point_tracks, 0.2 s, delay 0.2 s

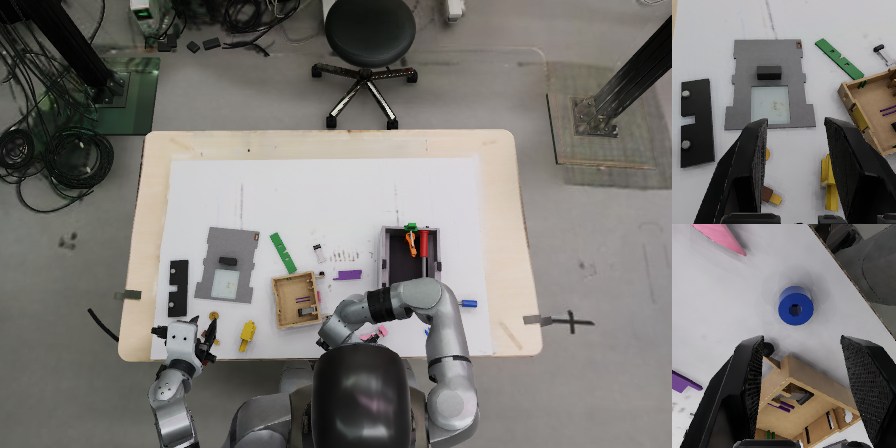R -1 246 1024, -3 31 95, -68 69 -24, 42. L -258 191 926, 15 -59 79, 99 14 -8, 31. Camera 1115, 1 -31 -95
0: (337.3, 331.7, 0.910)
1: (345.1, 325.9, 1.032)
2: (325.9, 347.0, 1.017)
10: (180.7, 371.3, 0.831)
11: (218.2, 322.4, 0.924)
12: (193.2, 318.3, 0.928)

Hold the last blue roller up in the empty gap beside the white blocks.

0: (337.5, 331.8, 0.913)
1: (346.2, 326.0, 1.035)
2: (326.1, 347.0, 1.020)
10: (180.8, 371.3, 0.832)
11: (218.2, 322.3, 0.924)
12: (193.5, 318.3, 0.929)
